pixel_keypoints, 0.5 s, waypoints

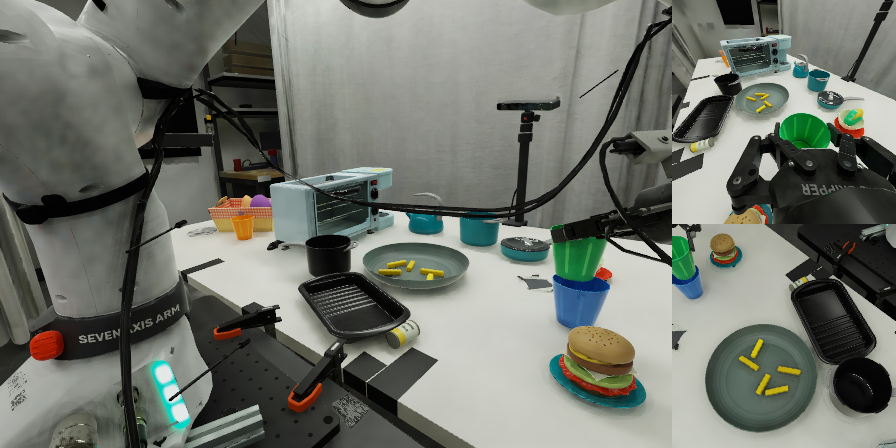R 392 15 541, -23 22 95, 96 -11 26, 79. Camera 337, -6 -96 -26

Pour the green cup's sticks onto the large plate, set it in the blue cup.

R814538532720558536747550516
